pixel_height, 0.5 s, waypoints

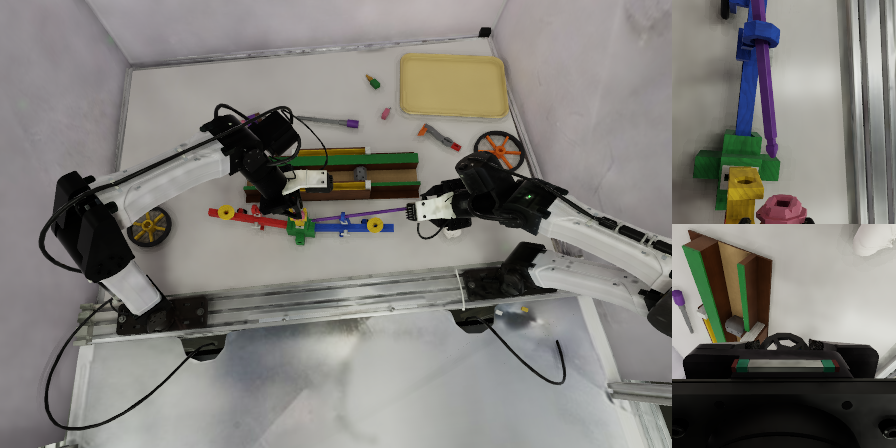R 193 771 336, -53 79 30, 14 43 -89, 45. L -95 733 308, 39 90 -21, 3 -24 -97, 22. Camera 885, -1 93 36, 100 2 0

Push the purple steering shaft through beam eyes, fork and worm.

R427206114500500500455 L295213147500499504496
